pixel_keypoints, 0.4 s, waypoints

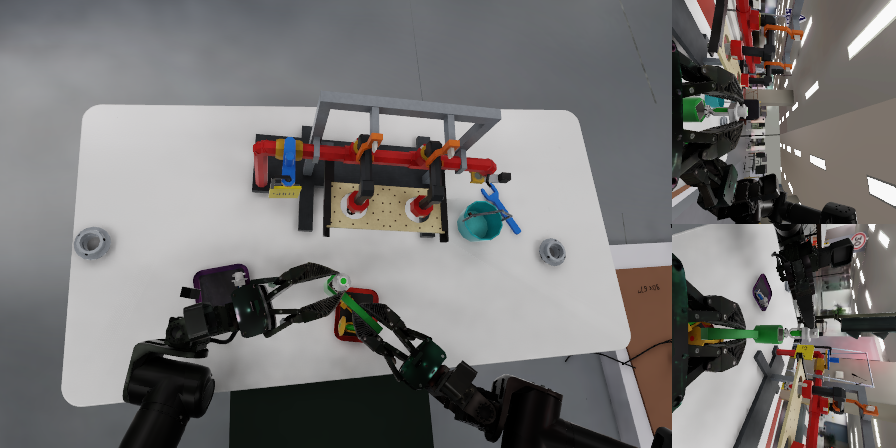R 43 160 755, -74 -60 29, 67 -69 29, 14. L 1 97 666, 95 -31 -3, 30 93 -21, 29. Camera 850, 16 -25 -95

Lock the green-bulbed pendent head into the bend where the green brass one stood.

R574699501519637503526625498 L432622507504602510498576504
